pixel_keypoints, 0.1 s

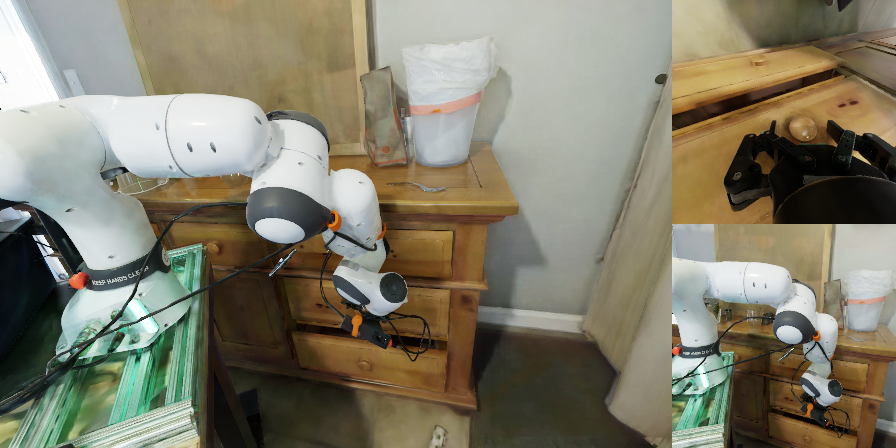R 80 283 1052, -15 40 90, -91 -42 3, 87. Camera 354, -11 -87 -47

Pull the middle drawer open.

R534621500535637500516624500
